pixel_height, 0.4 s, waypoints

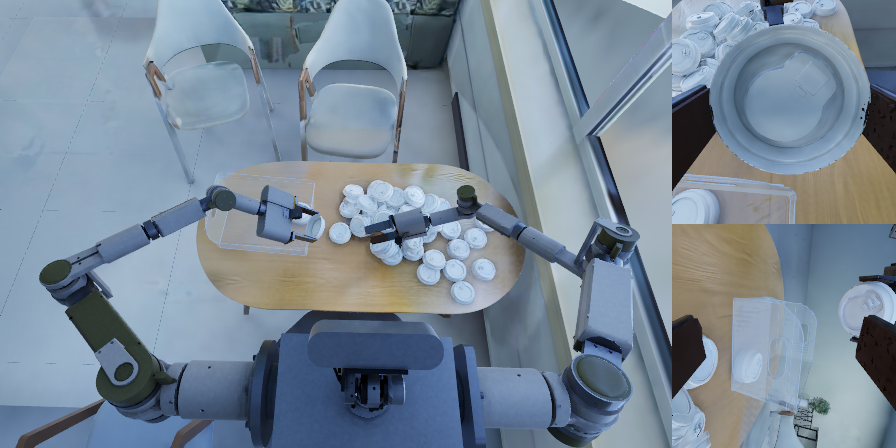R 102 1098 485, -95 28 -14, -27 -96 -5, 84. L -83 1023 482, 78 63 -1, -3 3 -100, 79. Camera 1268, -1 90 43, 100 1 0

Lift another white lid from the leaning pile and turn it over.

R374237135504485448500 L298227231502501521460
